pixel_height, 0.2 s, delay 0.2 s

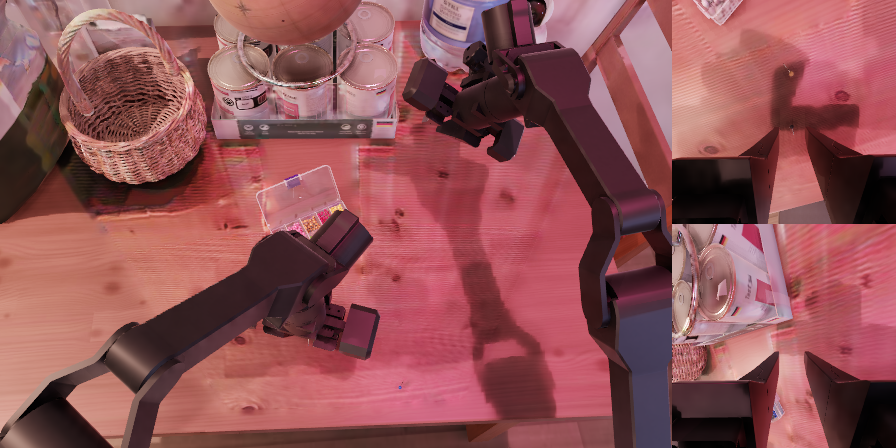R 146 670 529, -43 82 38, 83 52 -20, 23. L -40 758 239, 2 100 6, 96 0 -27, 24. Camera 788, 0 88 47, 100 0 0

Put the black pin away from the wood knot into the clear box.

R435123118500500500501 L308333024500500500501
